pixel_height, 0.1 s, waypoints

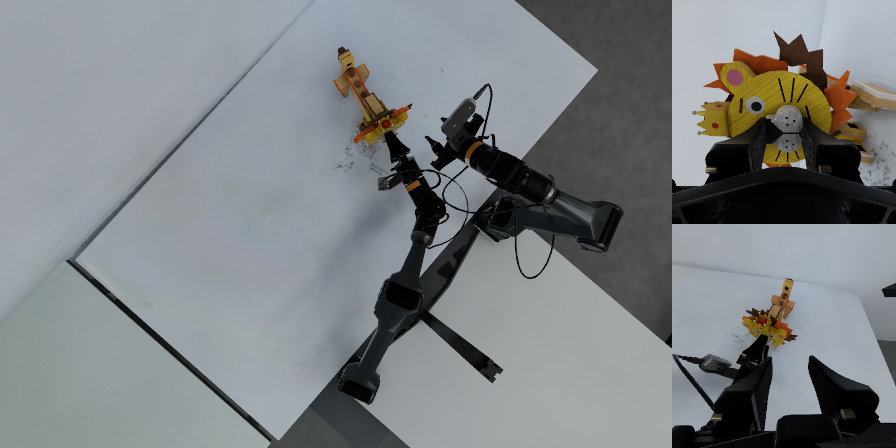R 229 1062 257, -43 73 53, 65 -15 74, 47. L 137 1217 276, -48 0 88, 14 99 7, 34. Camera 1340, 0 100 4, 100 0 0

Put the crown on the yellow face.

R437131275500500499501 L389138123497499506466
